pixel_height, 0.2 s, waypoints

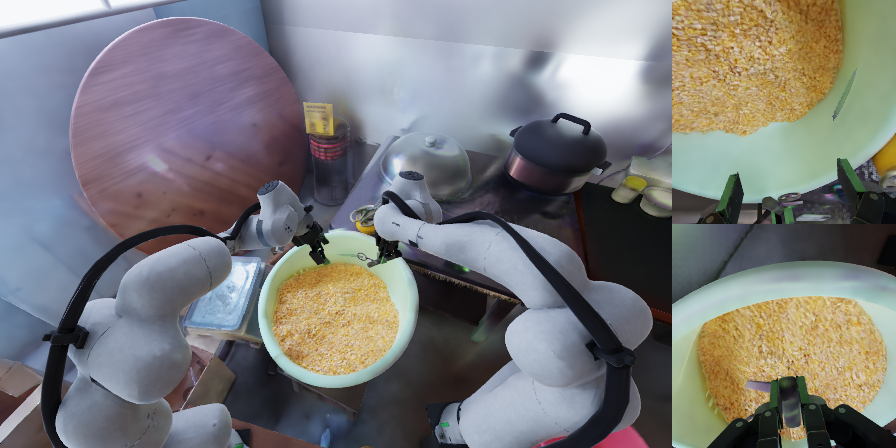R 140 803 591, -15 99 -8, 41 -1 -91, 18. L -55 788 605, 42 91 3, -7 0 100, 87. Camera 1517, -2 73 69, 100 3 0

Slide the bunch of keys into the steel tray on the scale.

R374258713500517501482 L332253727500500500500
